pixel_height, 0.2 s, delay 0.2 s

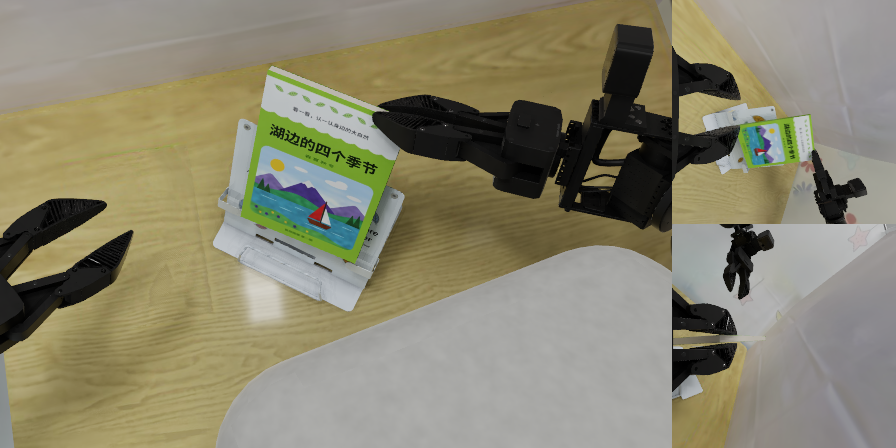R 49 627 244, -95 13 29, 31 58 76, 10. L -220 647 139, 63 48 61, 71 -4 -70, 37. Camera 885, 0 98 21, 100 0 0

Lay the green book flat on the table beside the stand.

R408165259500480499490 L145225245490516487499
